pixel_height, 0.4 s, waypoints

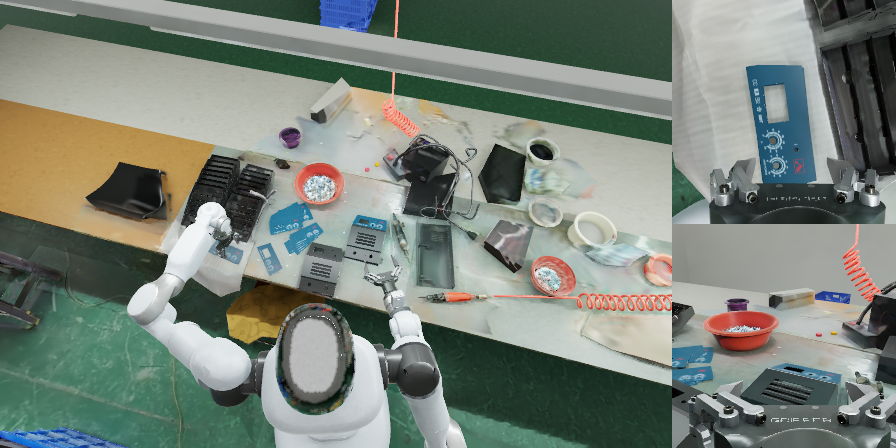R 155 1253 513, -21 27 94, 97 -2 23, 102. L -449 1359 592, -5 100 2, 50 1 87, 74. Camera 1408, 0 88 47, 100 1 0

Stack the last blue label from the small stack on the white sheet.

L263255042497557496501
